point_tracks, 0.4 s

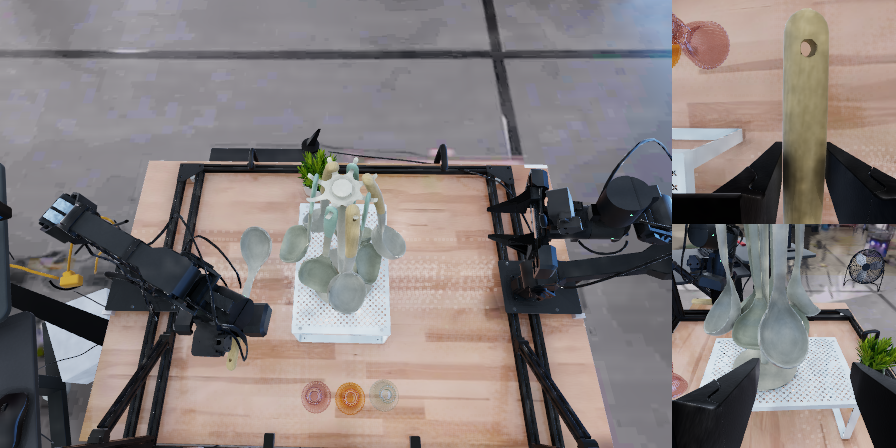R 281 -2 713, -96 0 29, 12 -90 41, 49. L -206 228 831, 19 63 75, -98 4 21, 21. Camera 1034, -1 -42 -91
0: (569.9, 222.9, 0.679)
1: (494.9, 240.9, 0.699)
2: (493.3, 205.9, 0.728)
10: (212.5, 306.2, 0.741)
11: (227.7, 333.8, 0.835)
12: (245.9, 334.2, 0.826)

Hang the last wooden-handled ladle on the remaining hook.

0: (570.0, 222.8, 0.679)
1: (495.0, 241.1, 0.699)
2: (493.3, 205.8, 0.728)
10: (196.2, 286.7, 0.647)
11: (240.3, 320.9, 0.726)
12: (250.6, 314.0, 0.723)
